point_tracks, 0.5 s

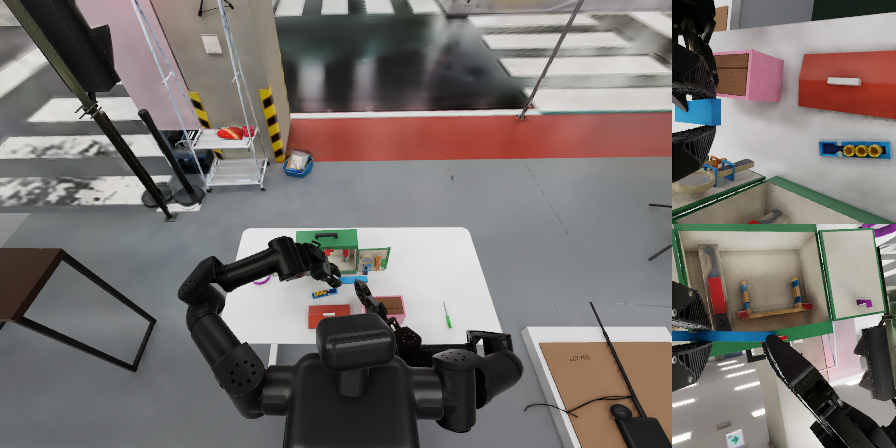R 82 226 1154, -46 -73 51, 15 -63 -76, 9. L 16 214 1139, 52 46 72, -15 -78 61, 26. Camera 1263, -2 -62 -79
0: (373.2, 309.2, 1.093)
1: (356.3, 284.0, 1.166)
2: (357.9, 280.4, 1.143)
10: (322.9, 268.7, 1.053)
11: (339.3, 274.5, 1.153)
12: (341.2, 285.1, 1.125)

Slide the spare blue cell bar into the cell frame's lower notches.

0: (373.2, 309.1, 1.093)
1: (356.6, 283.3, 1.162)
2: (357.6, 280.9, 1.147)
10: (323.2, 268.6, 1.052)
11: (339.4, 275.2, 1.151)
12: (341.1, 284.3, 1.127)
